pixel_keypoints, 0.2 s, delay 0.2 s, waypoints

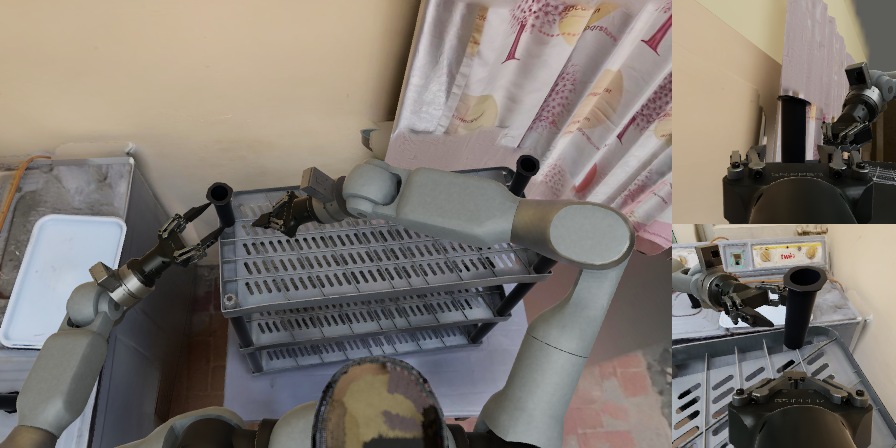R -166 1 1087, -77 19 60, 13 -88 45, 0. L -242 -16 1060, 78 -62 4, 57 70 -43, 63. Camera 1510, 2 -45 -89

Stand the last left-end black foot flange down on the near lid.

R462485505419510504420497504 L337540501396508499374461501
